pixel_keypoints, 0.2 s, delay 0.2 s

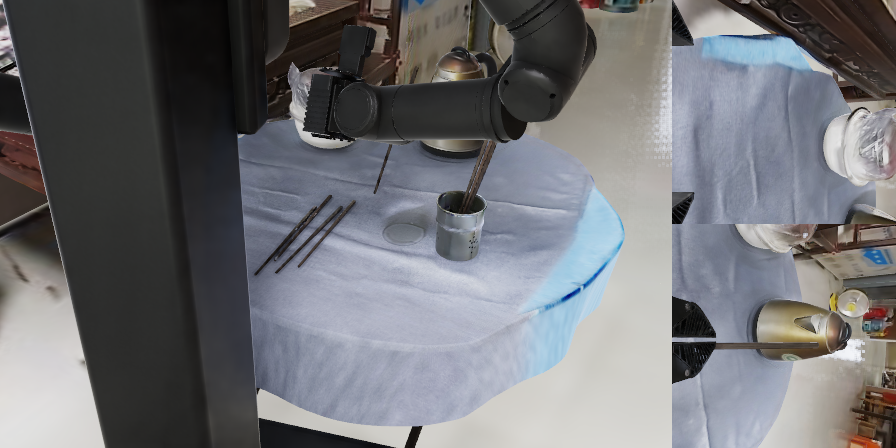R 105 -181 1292, 45 -3 89, 88 20 -43, 4. L -284 -117 1353, 34 13 93, 90 25 -37, 108. Camera 729, 0 -85 -52

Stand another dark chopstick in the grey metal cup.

R557339483582336480592339482
